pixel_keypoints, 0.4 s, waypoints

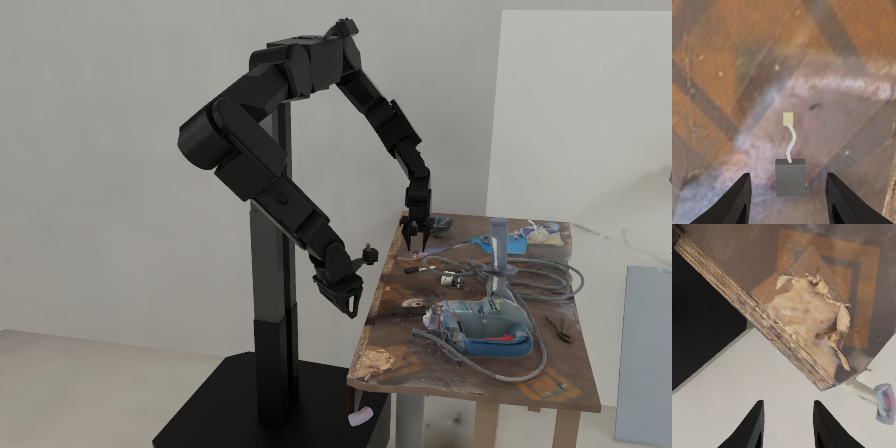R 27 183 1424, 29 82 50, 55 29 -79, 27. L 247 72 2059, 0 95 32, -97 -8 24, 40. Base. Camera 792, 0 -94 -34

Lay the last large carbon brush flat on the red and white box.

R496562499506621501520636498 L580483502571538501588539502 B500500501
